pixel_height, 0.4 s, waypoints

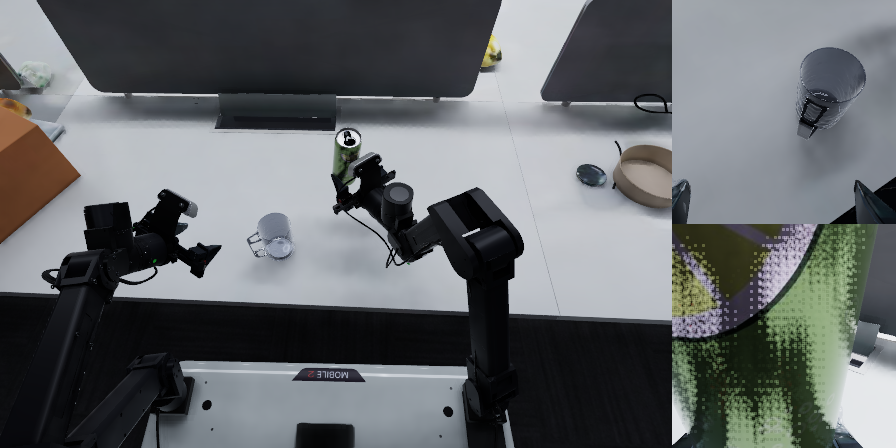R 3 703 611, -60 4 80, 80 1 60, 58. L -286 650 404, 42 65 63, 84 -1 -55, 88. Camera 833, -2 83 55, 100 3 0

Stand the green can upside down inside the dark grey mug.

R345170138503500501488 L199238182
